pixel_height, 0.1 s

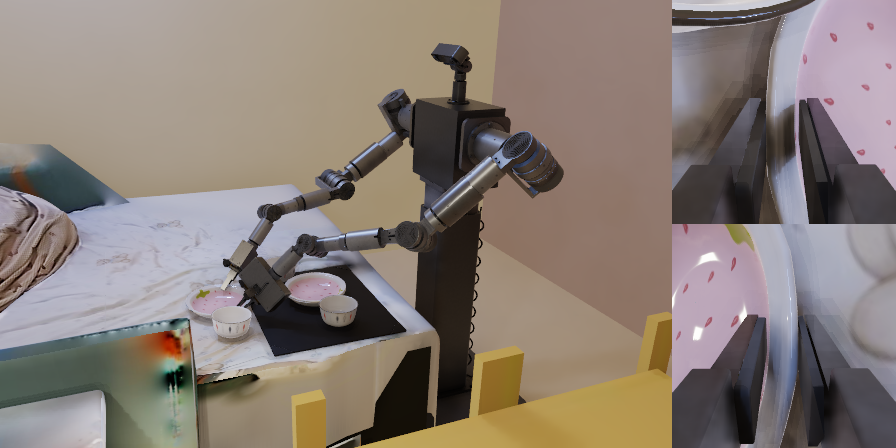R -370 872 1782, -52 70 -50, -4 56 83, 11. L -297 875 1632, -69 72 -1, -63 -59 50, 11. Camera 905, 0 34 94, 100 0 0

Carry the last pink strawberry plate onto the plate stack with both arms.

R225286033500500500490 L240309030500500500489
